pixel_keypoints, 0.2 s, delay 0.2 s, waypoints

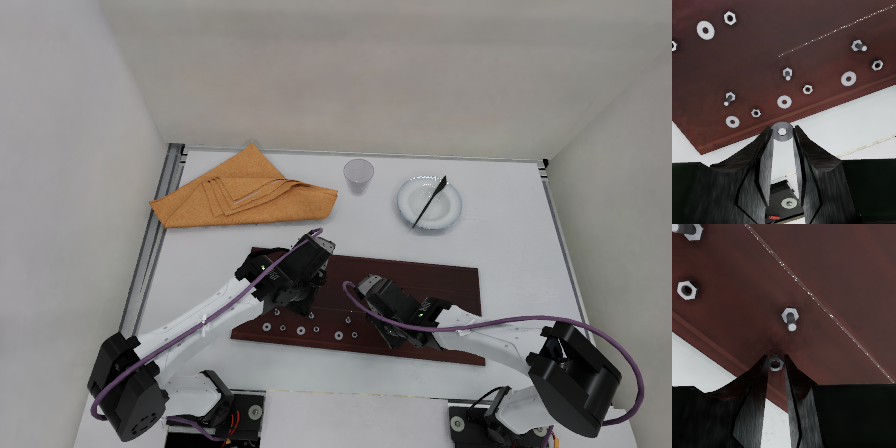R 123 256 970, -25 19 95, 77 -56 32, 12. L -73 170 904, 19 16 97, 89 38 -24, 19. Camera 995, 0 -51 -86

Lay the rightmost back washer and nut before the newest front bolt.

R573669501549668503555660499 L450618499472619501462612497
